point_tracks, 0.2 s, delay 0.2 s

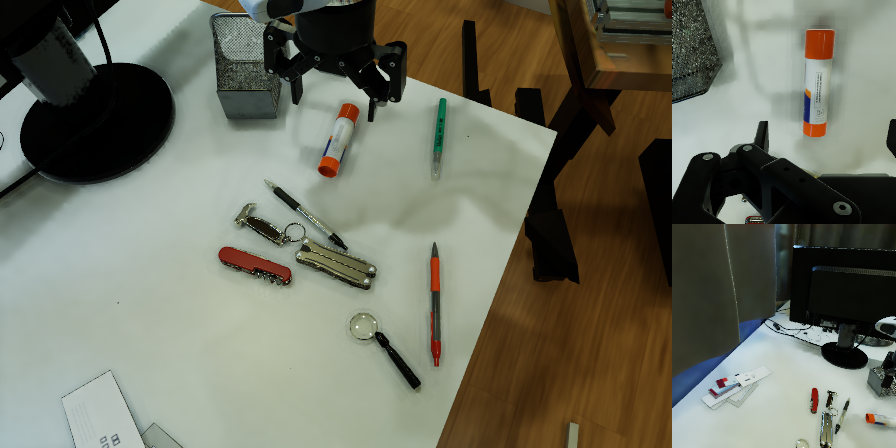R -1 -136 579, 0 46 89, 96 26 -13, 87. Camera 544, 0 -46 -89
0: (334.8, 23.0, 0.473)
1: (291.5, 96.7, 0.587)
2: (379.4, 117.8, 0.572)

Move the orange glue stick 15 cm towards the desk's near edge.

0: (336.3, 43.1, 0.492)
1: (309.5, 114.2, 0.604)
2: (363.1, 127.6, 0.595)
